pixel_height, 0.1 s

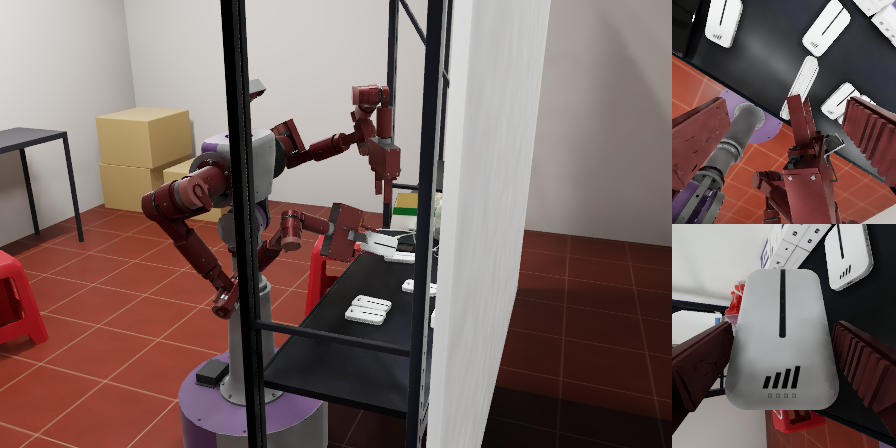R 109 669 1670, 80 42 43, -25 88 -41, 63. L 142 528 1705, 1 100 1, 26 1 -97, 73. Camera 816, 0 34 94, 100 0 0

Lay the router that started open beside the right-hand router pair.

R371246144483499504459 L383195285500500500499
